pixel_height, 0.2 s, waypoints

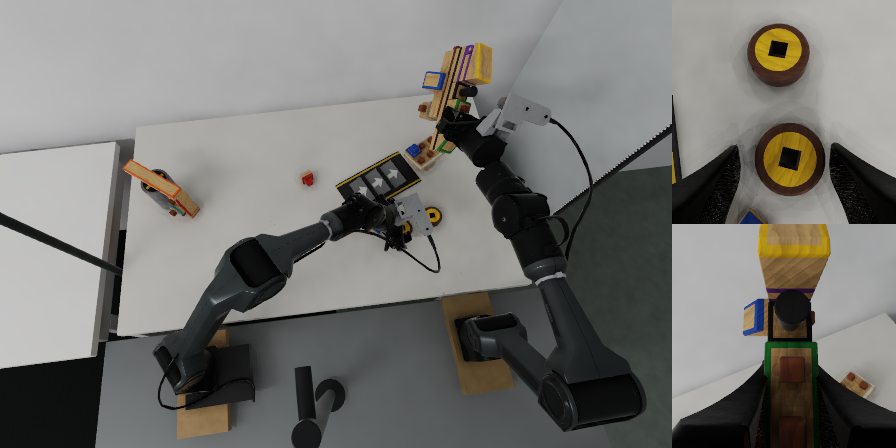R 213 580 445, -22 39 90, 89 46 2, 31. L 146 881 341, 47 86 17, 32 1 -95, 70. Camera 908, -2 93 37, 100 2 0

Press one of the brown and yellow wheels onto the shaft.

R455117327499499501469 L400228020499500500460
